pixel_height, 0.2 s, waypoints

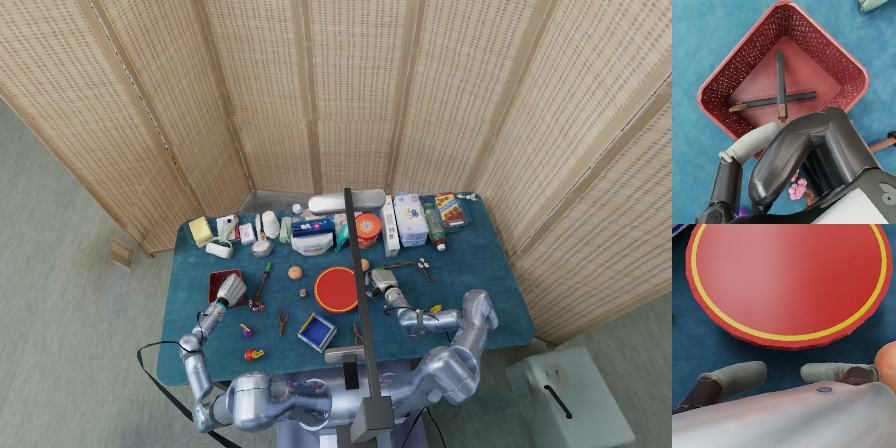R 102 1276 530, -64 77 -4, -7 0 100, 26, tips -9 93 118, -23 121 144, -32 80 99, -43 85 79, -59 88 69. L -418 1251 512, -27 94 21, 62 0 79, 5, tips 11 97 111, 34 112 139, 27 81 76, 46 85 70, 60 86 57. Camera 1324, -1 84 54, 100 2 0

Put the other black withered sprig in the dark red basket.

R368288048500500499498t500500501i500501500 L230291073500500500515t501499503i500504502
